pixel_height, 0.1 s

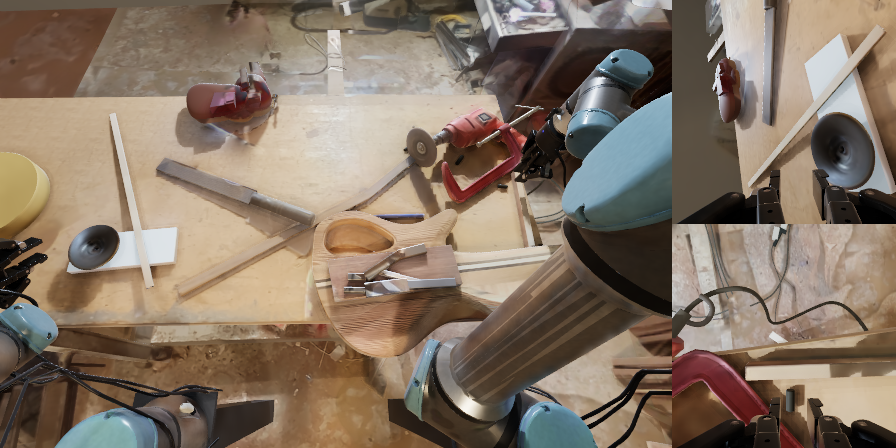R 470 688 486, -7 100 1, -12 0 -99, 25. L -555 591 235, 17 57 80, -12 82 -56, 30. Camera 757, 1 90 45, 100 -1 0

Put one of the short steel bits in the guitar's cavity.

R516178052500500500499 L034251166500500500499
